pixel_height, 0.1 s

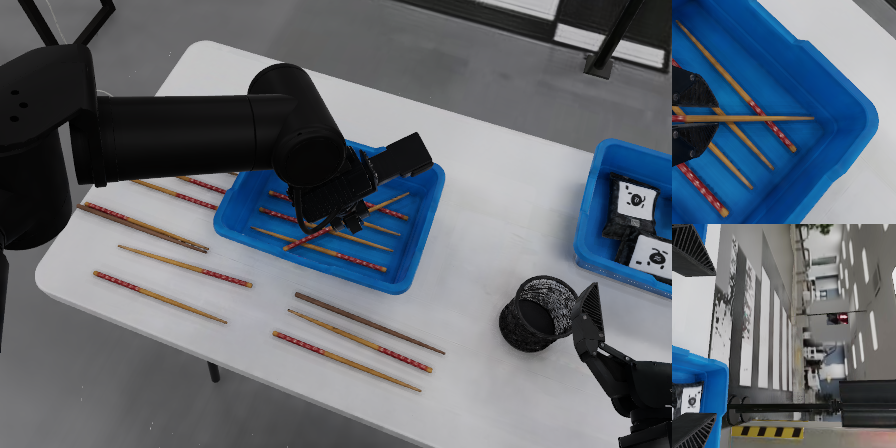R 354 610 246, 11 5 99, 99 5 -11, 107. L 21 764 422, 11 93 36, 44 28 -86, 17. Camera 835, 0 89 46, 100 0 0

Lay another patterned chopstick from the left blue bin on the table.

L349215050500500500499
